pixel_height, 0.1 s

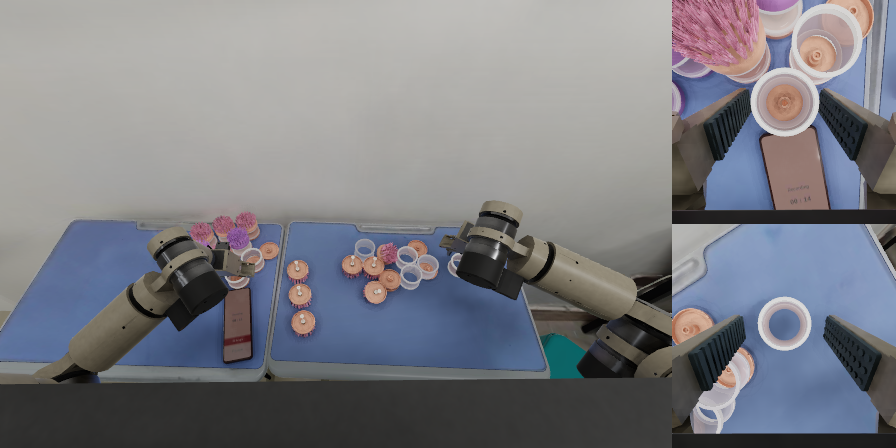R 309 665 395, 20 93 31, 83 1 -56, 64. L -240 683 365, 1 94 35, 100 0 -1, 55. Base. Head 0 53. Camera 721, 0 80 60, 100 0 0

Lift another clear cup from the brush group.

R465257067499502502506 L235273039500500500478 B500500500
